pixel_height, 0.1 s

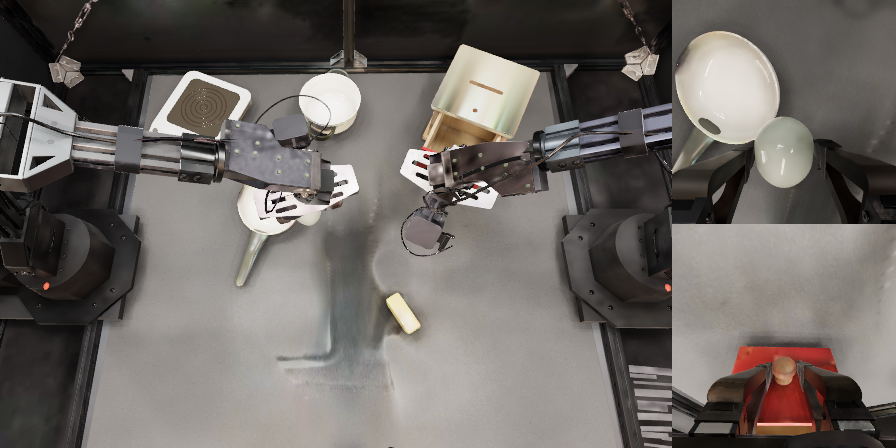R 174 710 343, 16 92 37, -91 -1 41, 24. L -66 685 283, -8 97 21, 96 1 29, 46. Camera 766, -2 94 35, 100 3 0

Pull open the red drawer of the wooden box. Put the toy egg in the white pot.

R446181058499501500512 L310189089502502499455
